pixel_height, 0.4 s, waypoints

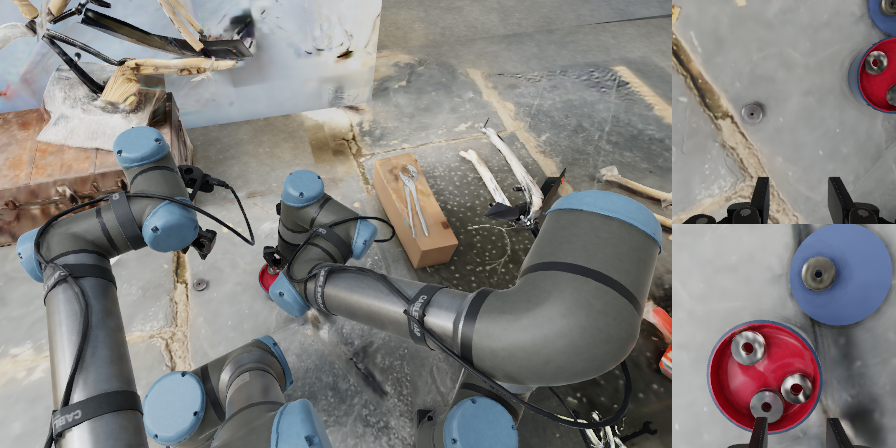R -95 863 446, -13 99 -3, 99 13 6, 42. L -294 740 428, 0 100 0, 96 0 -29, 42. Camera 987, 1 83 56, 100 -1 0

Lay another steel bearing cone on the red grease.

R335266159503518545499 L195251247500500500499
